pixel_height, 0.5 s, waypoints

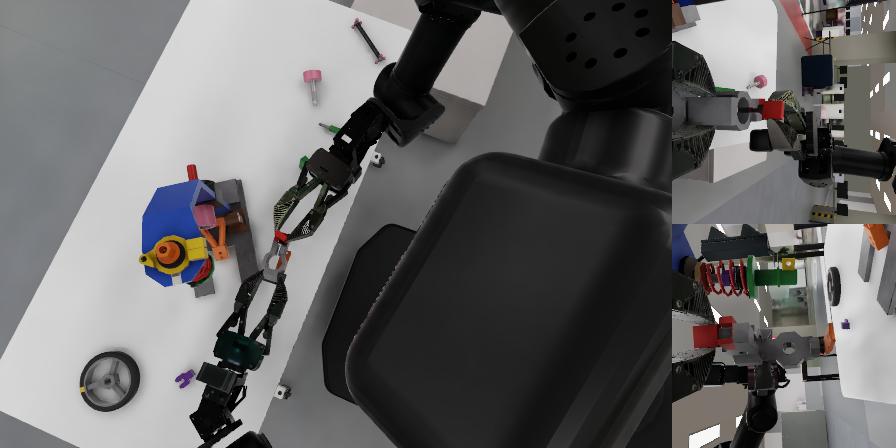R -94 734 114, -60 3 -80, 80 -8 -60, 22. L -120 776 40, 33 20 92, 94 0 -34, 26. Camera 958, 0 98 18, 100 0 0

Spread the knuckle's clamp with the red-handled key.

R283234224501464500478 L272277182500500500474
